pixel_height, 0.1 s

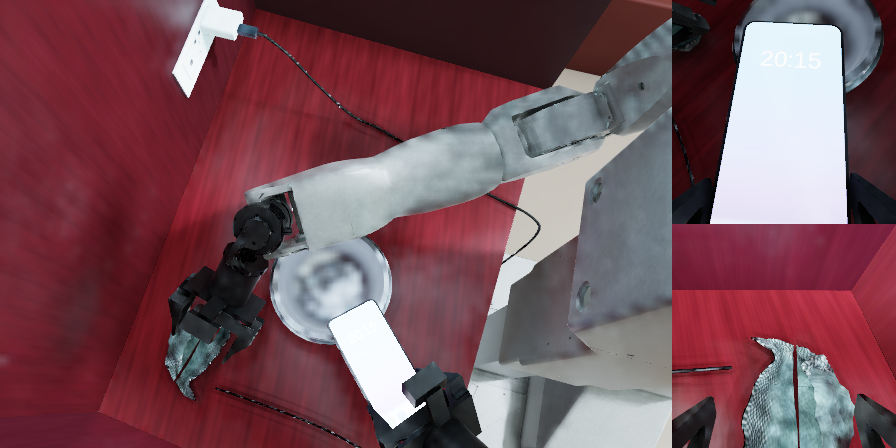R -191 763 77, -47 59 -66, -87 -16 47, 79. L 80 699 4, -46 69 55, 83 13 54, 78. Camera 835, 0 95 32, 100 0 0

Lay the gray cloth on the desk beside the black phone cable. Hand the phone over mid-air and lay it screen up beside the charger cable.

R205330100501500501502 L398395136500500500459
